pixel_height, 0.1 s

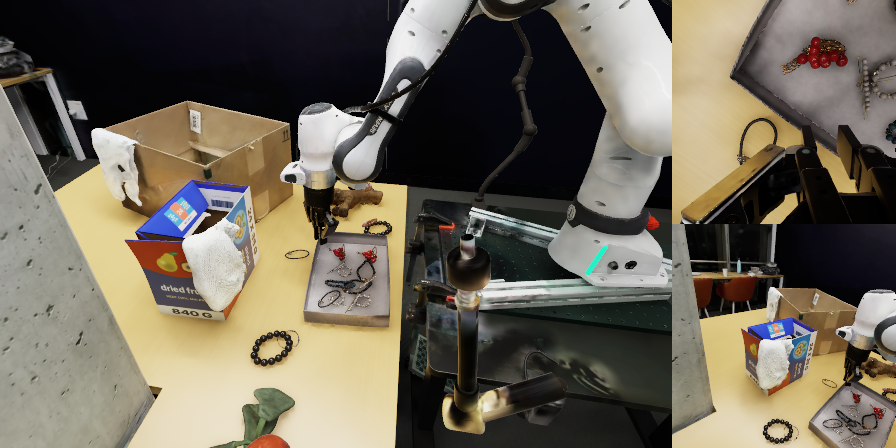R -40 597 799, 0 100 1, 52 1 -86, 23. Camera 683, 0 57 82, 100 0 0

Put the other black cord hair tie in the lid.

R311234083499519500499
